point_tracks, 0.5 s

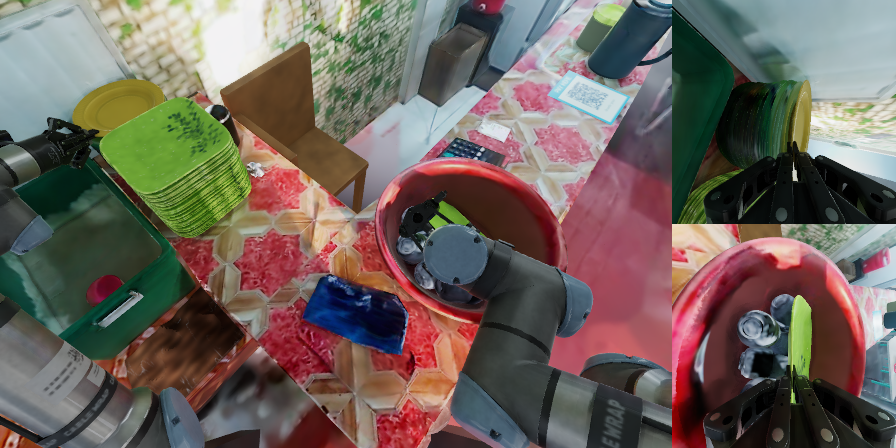R 248 54 678, 33 5 94, 69 -70 -20, 4. L -626 -232 801, 27 -57 78, 7 -79 -61, 5. Camera 765, 0 -49 -87
0: (450.7, 250.2, 0.565)
1: (445.6, 252.5, 0.681)
2: (454.0, 245.0, 0.676)
10: (46.8, 152.0, 0.708)
11: (91.0, 129.1, 0.794)
12: (94.9, 138.4, 0.809)

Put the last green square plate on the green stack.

0: (450.3, 250.7, 0.565)
1: (446.4, 252.2, 0.680)
2: (453.4, 245.9, 0.676)
10: (47.4, 152.9, 0.710)
11: (91.8, 130.6, 0.796)
12: (95.2, 138.7, 0.809)
